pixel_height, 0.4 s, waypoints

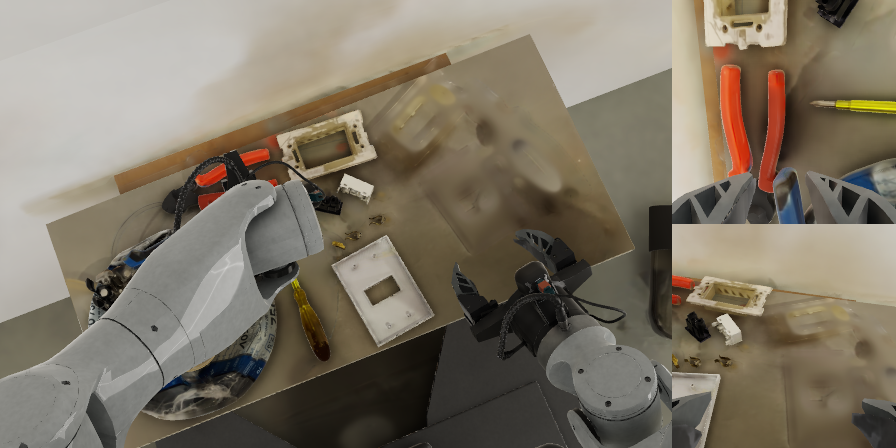R 185 1136 225, -39 58 71, 87 -3 50, 79. L -115 1183 301, -17 93 33, 32 37 -87, 26. Camera 1276, 0 97 23, 100 0 0

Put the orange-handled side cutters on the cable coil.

L253202086500500500499
